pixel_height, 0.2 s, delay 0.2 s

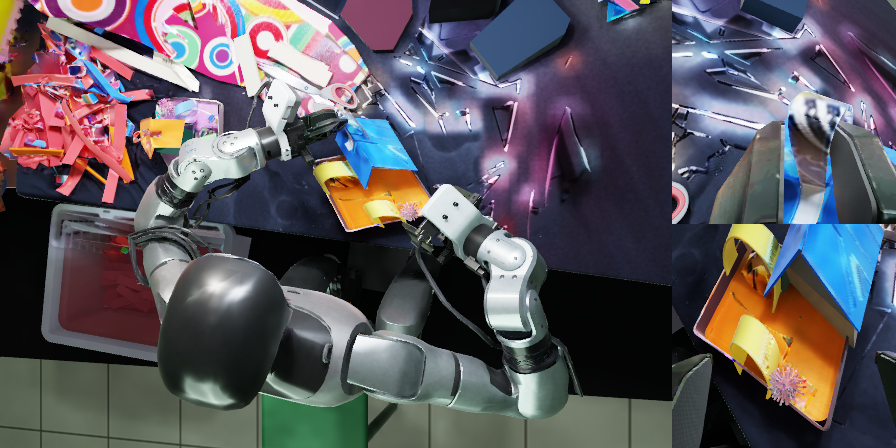R -25 736 21, -66 62 42, 64 17 75, 65. L -159 761 160, 82 44 37, 55 -46 -69, 16. Camera 934, -21 98 0, 98 21 0

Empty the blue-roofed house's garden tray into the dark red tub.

R425208198500500500500 L360120157501506504484
